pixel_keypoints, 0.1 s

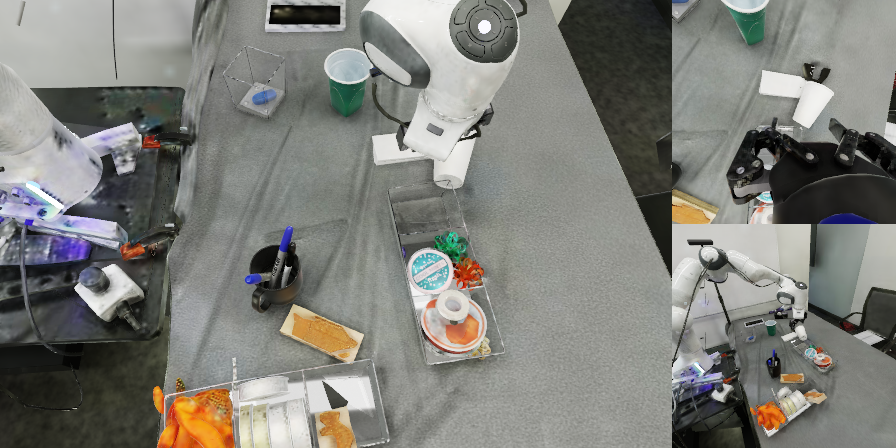R 180 -148 757, 10 12 99, 96 -28 -7, 88. Camera 752, 1 -46 -89

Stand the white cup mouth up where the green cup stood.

R627340556585375548641371548
